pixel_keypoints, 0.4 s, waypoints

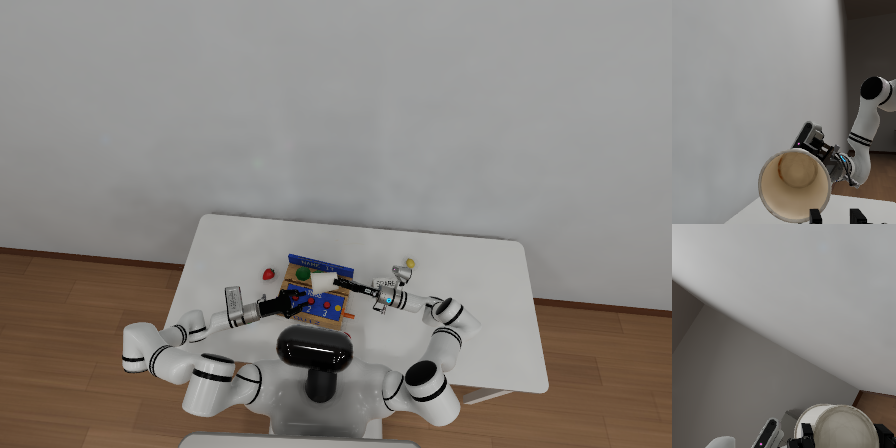R 4 180 1170, -95 -29 -7, -8 2 100, 54. L -102 234 1158, 97 -22 14, 26 83 -49, 28. Camera 1396, 1 -51 -86

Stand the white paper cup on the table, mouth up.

R537601500502588504500583496 L442621487482617487478595487
